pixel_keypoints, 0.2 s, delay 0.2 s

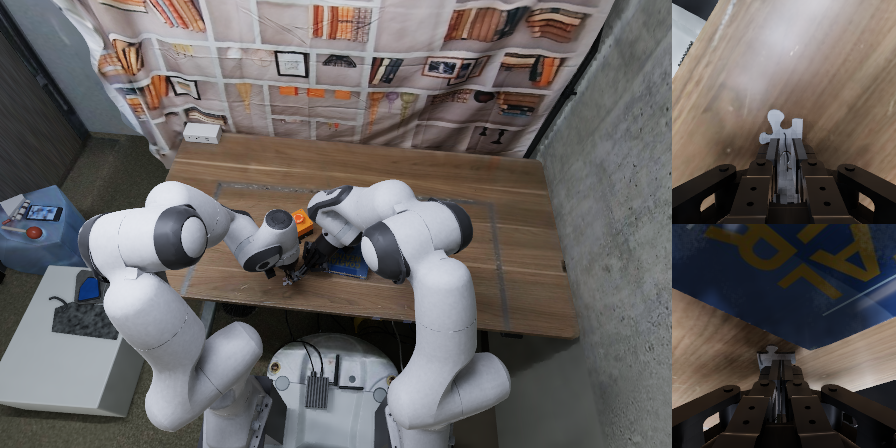R -104 151 1319, -60 69 40, 52 72 -46, 1. L -152 165 1301, -2 54 84, -50 -73 46, 10. Camera 1219, 1 -54 -84

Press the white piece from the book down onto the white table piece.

R490533505467567503469571506 L450550501453572500456579503
